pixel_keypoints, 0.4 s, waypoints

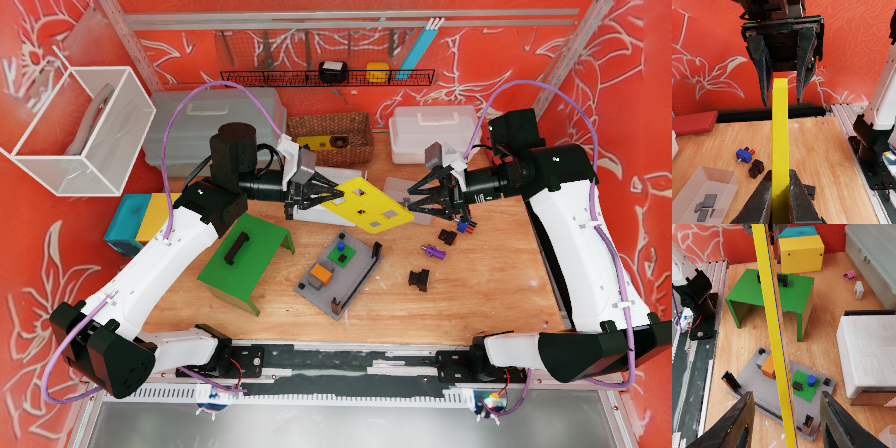R 144 -46 613, -87 16 47, 13 -83 54, 35. L 3 -58 596, 99 8 9, -3 88 -47, 7. Camera 845, -2 -51 -86

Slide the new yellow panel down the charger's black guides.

R646441506576483488574442492 L439442535503466537504454533
